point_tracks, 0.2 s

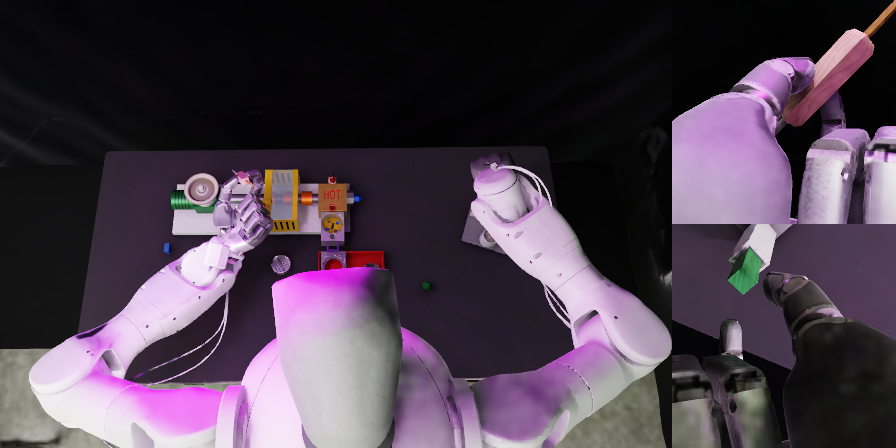R 345 -77 1216, 30 33 89, -21 94 -28, 32, tips -50 -73 201, -47 -113 199, -28 -77 98, -6 -78 91, 12 -85 82. L -182 -92 1019, 4 -70 -71, 92 -25 29, 13, tips -43 86 192, -44 107 193, -26 79 99, -6 81 93, 13 87 83. Camera 1262, 0 -35 -94
0: (483.0, 168.1, 1.109)
1: (487.5, 180.2, 1.223)
2: (484.6, 200.9, 1.209)
3: (-0.050, -0.073, 0.201)
4: (-0.047, -0.113, 0.199)
5: (-0.028, -0.077, 0.098)
6: (-0.006, -0.078, 0.091)
7: (0.012, -0.085, 0.082)
10: (246.6, 220.0, 1.105)
11: (249.8, 174.4, 1.024)
12: (233.3, 178.1, 1.014)
13: (-0.043, 0.086, 0.192)
14: (-0.044, 0.107, 0.193)
15: (-0.026, 0.079, 0.099)
16: (-0.006, 0.081, 0.093)
17: (0.013, 0.087, 0.083)

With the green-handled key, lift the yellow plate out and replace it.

0: (479.7, 170.6, 1.116)
1: (486.4, 180.8, 1.229)
2: (484.7, 202.8, 1.214)
3: (-0.050, -0.073, 0.200)
10: (246.6, 220.1, 1.105)
11: (246.6, 175.1, 1.022)
12: (236.5, 177.4, 1.016)
13: (-0.043, 0.086, 0.193)
